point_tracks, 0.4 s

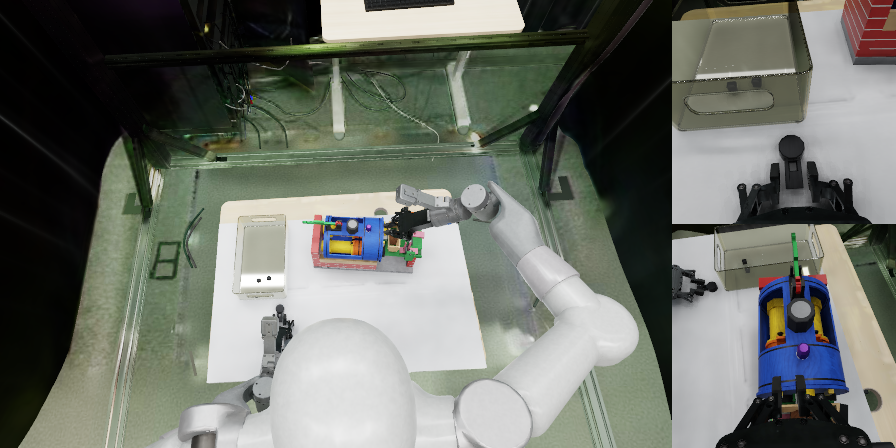R 144 13 1096, -75 24 62, 7 -90 43, 13. L -171 288 1215, 0 -56 83, 100 -1 -1, 26. Camera 1229, -2 -43 -90
0: (428.4, 217.8, 1.022)
1: (389.0, 234.3, 1.089)
2: (389.2, 223.3, 1.103)
10: (274.0, 352.5, 1.116)
11: (286.8, 319.6, 1.215)
12: (271.6, 319.7, 1.215)

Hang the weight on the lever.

0: (428.3, 217.9, 1.022)
1: (389.0, 234.3, 1.089)
2: (389.2, 223.5, 1.103)
10: (274.2, 352.2, 1.116)
11: (282.9, 319.3, 1.215)
12: (276.3, 319.4, 1.216)
